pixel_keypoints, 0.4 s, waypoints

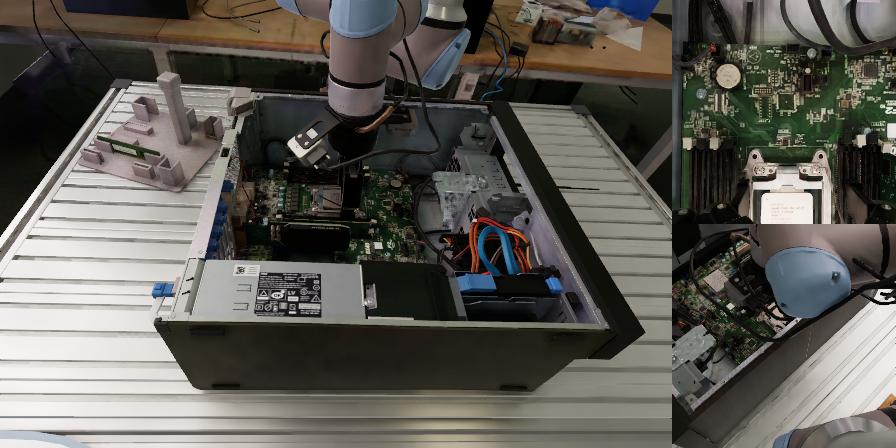R 16 -43 666, -7 70 71, 2 72 -70, 80. Camera 496, 7 -67 -74

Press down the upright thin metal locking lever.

R515376505508435506511496501
